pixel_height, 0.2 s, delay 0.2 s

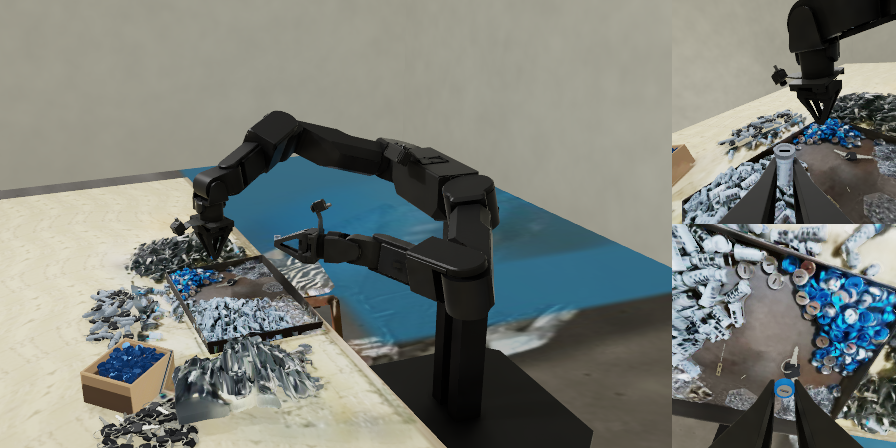R -295 699 1705, -1 100 1, -65 -1 76, 15. L -125 631 1600, -98 1 21, 21 19 96, 12. Base. Camera 802, 0 34 94, 100 0 0

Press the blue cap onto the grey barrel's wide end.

R218230162500517500485 L280244171500499500488 B500500500
